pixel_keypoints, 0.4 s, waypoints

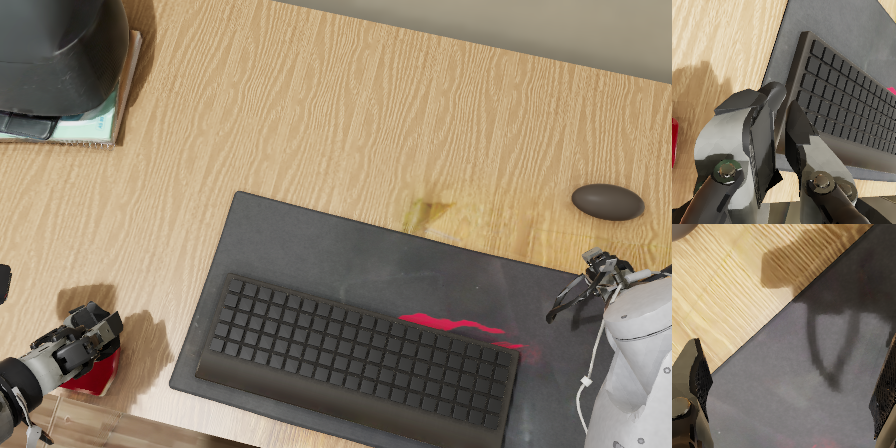R 330 75 831, 18 -13 97, 52 85 2, 90. L -248 110 762, 50 -38 78, 74 -28 -61, 0. Camera 873, 0 -28 -96

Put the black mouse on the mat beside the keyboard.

R801534517761464521809587506 L178740499277644498267649498
